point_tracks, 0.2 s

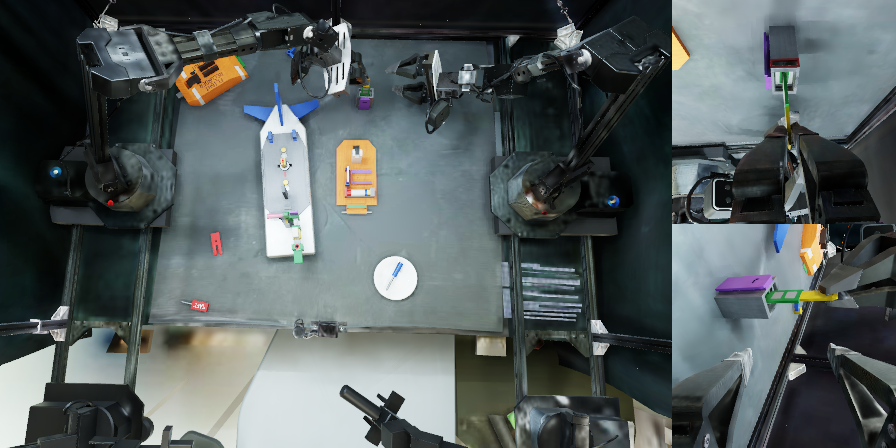R 135 -335 951, -92 -11 38, -32 -37 -88, 60. L 65 -325 926, 54 15 83, 2 -99 17, 2. Camera 963, 0 -18 -98
0: (446.7, 78.7, 0.906)
1: (397.1, 91.1, 0.986)
2: (390.5, 67.9, 0.916)
10: (336.2, 53.8, 0.826)
11: (364.8, 75.6, 0.928)
12: (364.7, 84.7, 0.924)

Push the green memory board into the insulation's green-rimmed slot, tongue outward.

0: (446.6, 78.6, 0.906)
1: (397.1, 91.2, 0.986)
2: (390.4, 67.9, 0.916)
10: (336.0, 55.3, 0.831)
11: (364.6, 77.3, 0.932)
12: (364.5, 85.4, 0.929)
